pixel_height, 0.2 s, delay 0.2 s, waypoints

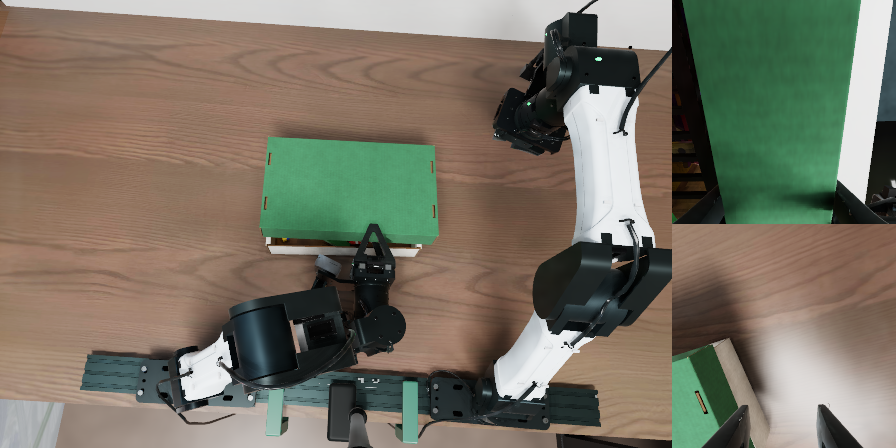R 286 723 385, -11 98 18, 92 17 -36, 31. L 70 816 247, 4 4 100, 4 -100 4, 42. Camera 925, 1 95 31, 100 -1 0

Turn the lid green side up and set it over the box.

R506138201500500499501 L363233111497497492493
